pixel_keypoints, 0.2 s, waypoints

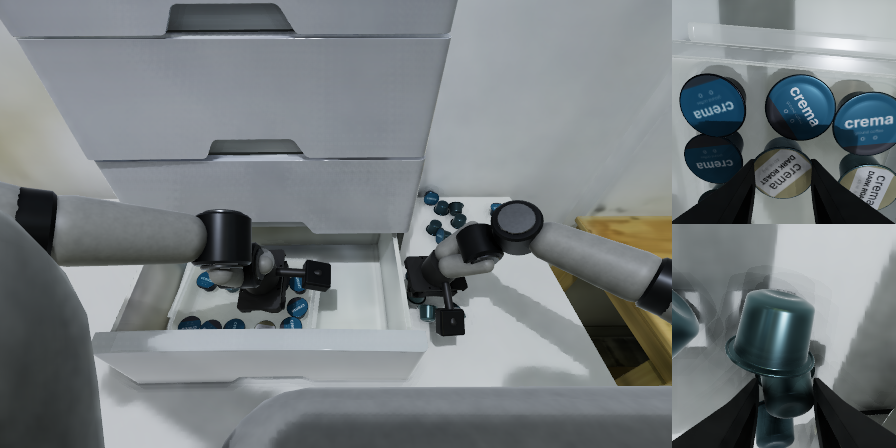R 166 134 663, -14 53 83, -99 0 -16, 34. L -110 137 598, 8 57 82, 0 82 -57, 34. Base. Camera 589, 0 -70 -72

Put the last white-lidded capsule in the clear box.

R607561500594599499571600501 L422568502439641495442587508 B500500500
